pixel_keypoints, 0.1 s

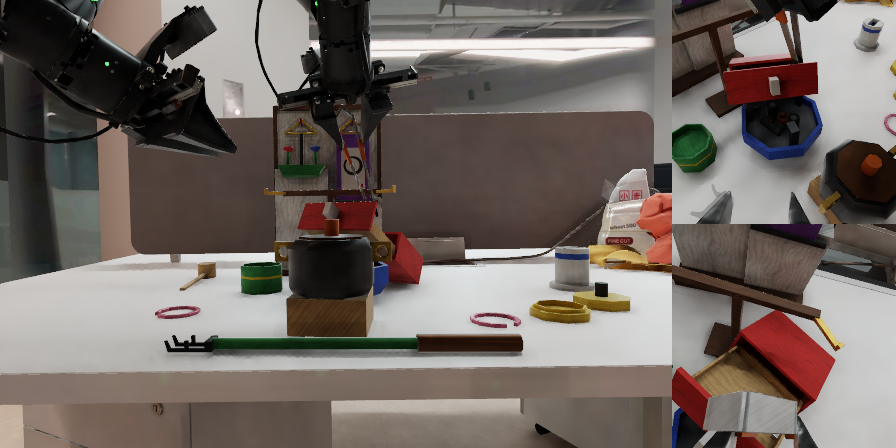R 21 -115 564, 8 64 77, 97 -21 7, 27. L -125 -83 440, 65 39 65, 70 1 -71, 28. Camera 118, -2 -100 -3

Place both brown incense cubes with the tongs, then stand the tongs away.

R519233501509365501535358500 L267277501395379497370387504
